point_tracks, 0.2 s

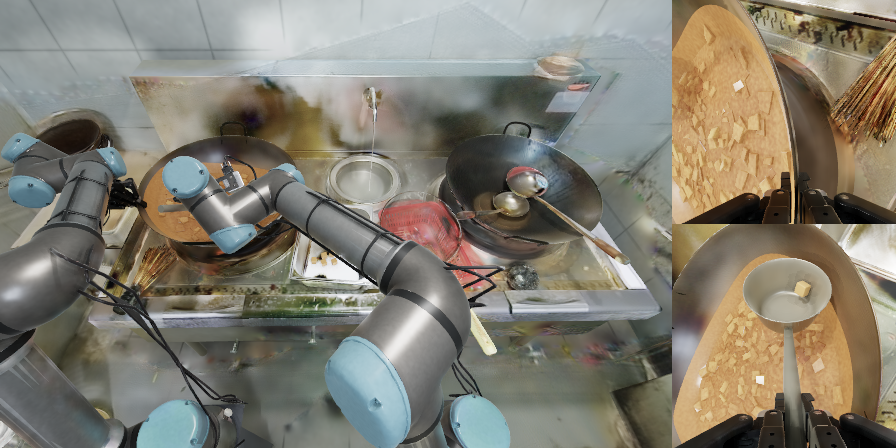R -325 -50 854, -18 12 98, 42 91 -3, 16. L -618 -61 978, 43 39 81, -80 58 14, 8. Camera 965, 0 -63 -77
0: (208.9, 197.1, 0.736)
1: (216.0, 199.9, 0.854)
2: (221.3, 211.9, 0.853)
10: (101.5, 186.3, 0.880)
11: (138.1, 207.4, 0.980)
12: (144.3, 202.2, 0.976)

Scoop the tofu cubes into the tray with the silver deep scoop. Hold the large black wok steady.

0: (211.1, 209.4, 0.737)
1: (218.9, 211.6, 0.854)
2: (222.9, 217.7, 0.855)
10: (101.5, 186.3, 0.880)
11: (138.9, 206.7, 0.980)
12: (143.5, 202.9, 0.977)
